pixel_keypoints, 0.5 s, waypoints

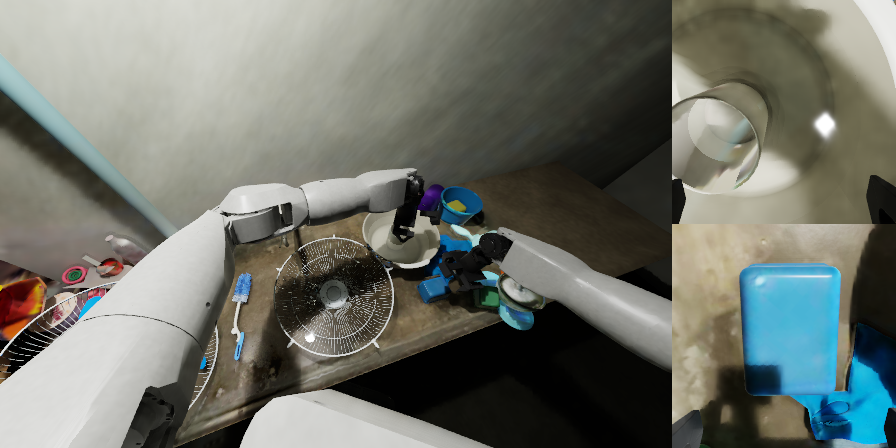R 402 187 734, -19 64 75, -24 -77 59, 89. L 248 22 765, 18 64 75, -34 75 -56, 89. Base. Head 15 52. Camera 811, 0 -61 -79

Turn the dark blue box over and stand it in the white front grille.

R632558528619606523601560528 L570475501565528496570491504 B500500500
